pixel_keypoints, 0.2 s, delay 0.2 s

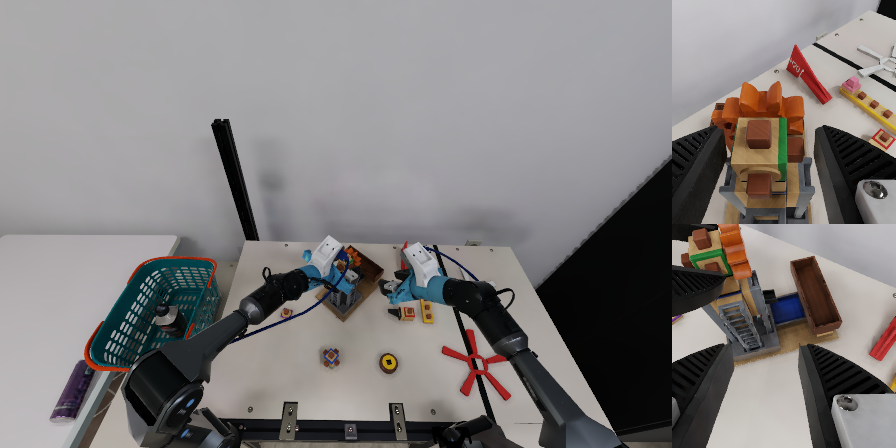R 146 147 726, -47 4 88, 84 -31 46, 47. L 31 112 781, 58 -10 81, 73 51 -46, 59. Camera 853, 3 -70 -71

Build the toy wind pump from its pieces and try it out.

R588593500544591497565574502 L483564467522560470501537472
